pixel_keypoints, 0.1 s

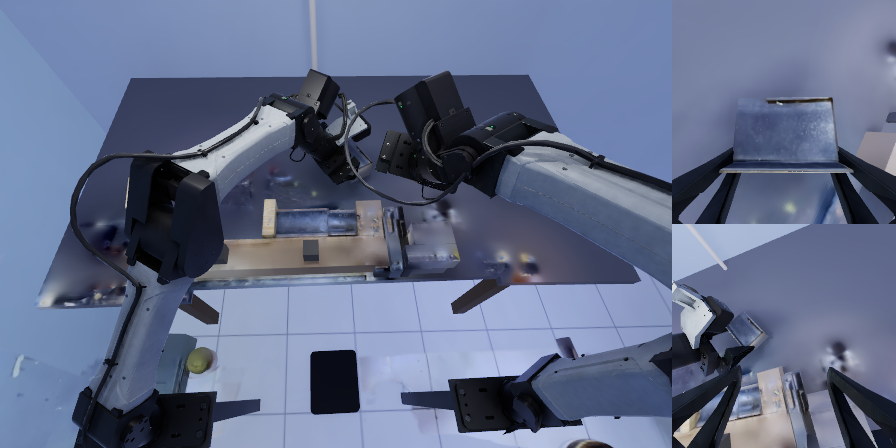R 139 -112 563, -1 -18 98, 96 28 6, 91. L 15 -145 714, 44 14 89, 54 74 -39, 87. Camera 612, 2 -49 -87

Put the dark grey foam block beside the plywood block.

R596407500546395500605424500 L464336370503395396489362379
